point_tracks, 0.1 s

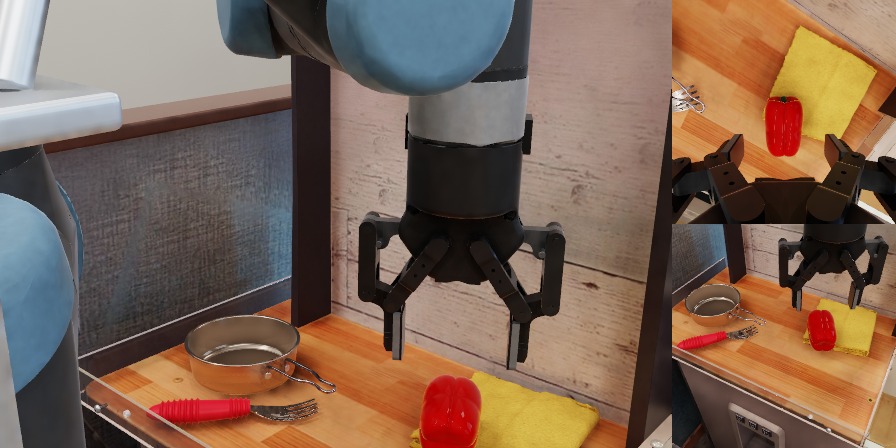R 85 88 582, 0 95 31, 98 6 -18, 72. Camera 354, 0 -95 -31
0: (463.0, 185.1, 0.544)
1: (390.8, 341.6, 0.590)
2: (520.3, 352.7, 0.574)

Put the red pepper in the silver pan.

0: (461.4, 210.9, 0.550)
1: (389.9, 363.9, 0.596)
2: (518.5, 375.6, 0.579)
